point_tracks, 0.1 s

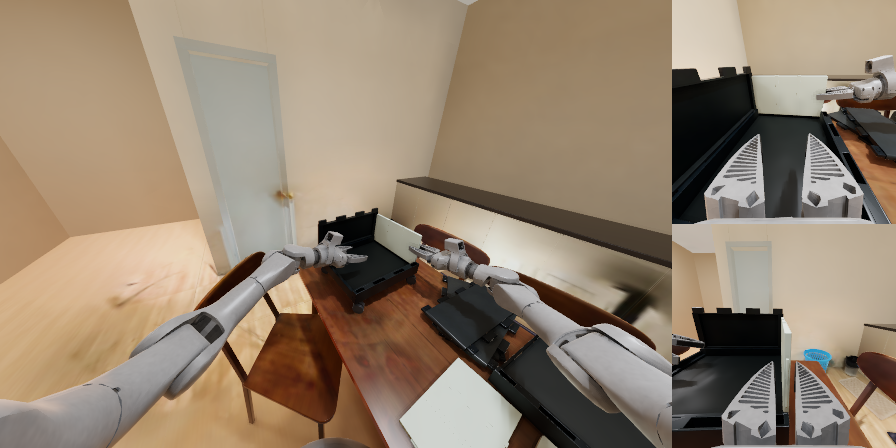R 369 110 881, -48 -23 85, 88 -21 44, 36. L 96 132 844, 72 6 69, 63 35 -69, 80. Base. Camera 669, 2 -90 -44
0: (438.9, 257.1, 0.780)
1: (410.6, 249.1, 0.869)
2: (418.8, 246.0, 0.894)
10: (338.5, 254.8, 0.761)
11: (365.8, 258.8, 0.810)
12: (349.8, 248.5, 0.879)
base: (0.000, 0.000, 0.000)

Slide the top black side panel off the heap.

0: (444.2, 259.1, 0.760)
1: (414.2, 250.7, 0.848)
2: (423.7, 247.1, 0.876)
10: (338.5, 254.8, 0.761)
11: (365.8, 258.7, 0.810)
12: (349.9, 248.5, 0.879)
